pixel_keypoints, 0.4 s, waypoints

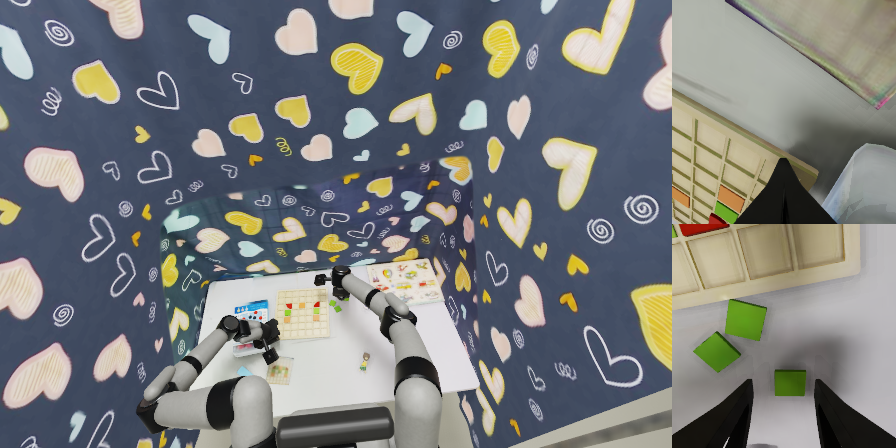R 24 289 1262, -1 67 74, 14 -73 67, 39. L -222 432 1164, 36 49 79, -85 53 6, 0. Camera 1164, -1 -68 -74

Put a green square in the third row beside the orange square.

R511581505509616501512594507 L424660500439674500445668500
